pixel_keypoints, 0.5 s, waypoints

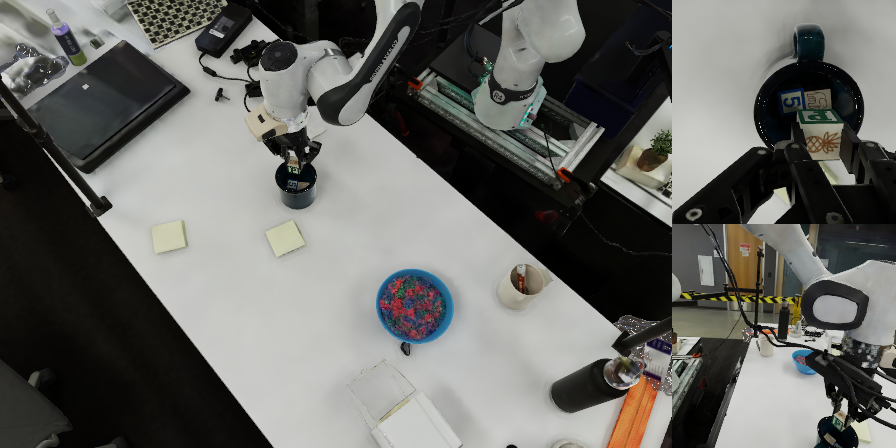R -100 -148 1247, 0 46 89, 97 23 -12, 30. Camera 1188, 0 -46 -89

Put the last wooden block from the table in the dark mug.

R456382530456423526464426529
